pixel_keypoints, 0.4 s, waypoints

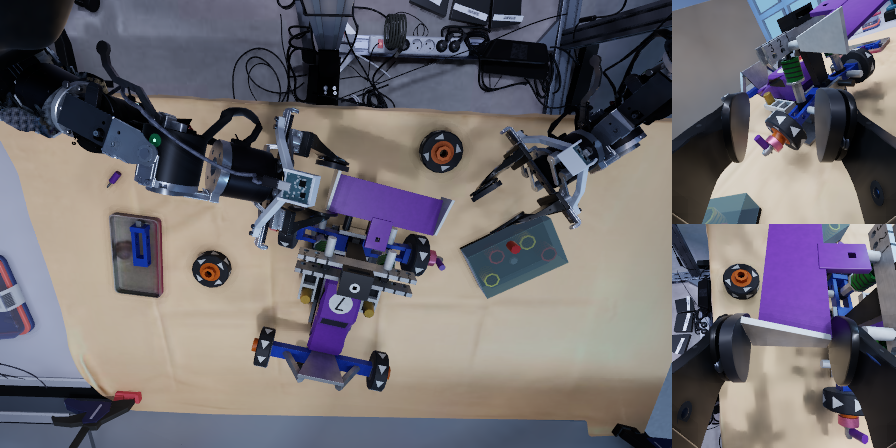R -3 -42 471, 81 13 57, -25 96 14, 53. L 213 -17 517, -85 53 -2, -53 -84 13, 44. Camera 679, -2 34 -94

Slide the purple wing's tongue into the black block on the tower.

R397425508496449488486483488 L714370513646446491679491530
